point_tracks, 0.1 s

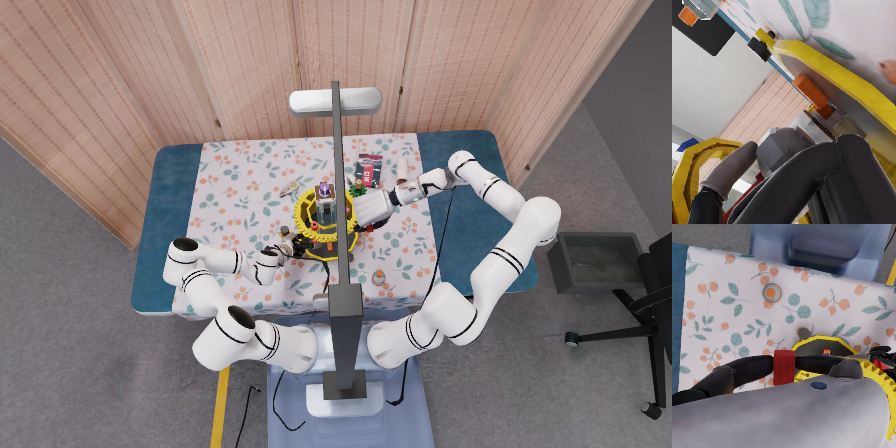R 97 13 1087, 6 61 79, -97 22 -9, 17, tips -7 99 115, -21 114 146, -26 82 95, -39 82 75, -57 86 66. L -66 62 1293, 91 -29 29, -36 -25 90, 45, tips 18 90 121, 37 135 141, 39 81 90, 54 82 79, 65 87 60. Camera 1245, -2 -48 -88
0: (370.4, 200.9, 0.992)
1: (376.2, 227.1, 1.089)
2: (363.8, 229.9, 1.086)
3: (-0.007, 0.099, 0.115)
4: (-0.021, 0.114, 0.146)
5: (-0.026, 0.082, 0.095)
6: (-0.039, 0.082, 0.075)
7: (-0.057, 0.086, 0.066)
10: (282.8, 253.2, 1.259)
11: (313.6, 239.5, 1.323)
12: (319.7, 245.1, 1.264)
13: (0.018, 0.090, 0.121)
14: (0.037, 0.135, 0.141)
15: (0.039, 0.081, 0.090)
16: (0.054, 0.082, 0.079)
17: (0.065, 0.087, 0.060)

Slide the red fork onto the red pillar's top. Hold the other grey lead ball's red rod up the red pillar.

0: (370.4, 200.9, 0.992)
1: (374.7, 227.4, 1.089)
2: (365.3, 229.6, 1.086)
3: (-0.007, 0.099, 0.116)
10: (282.2, 251.1, 1.245)
11: (313.7, 237.3, 1.304)
12: (318.9, 242.1, 1.254)
14: (0.037, 0.134, 0.141)
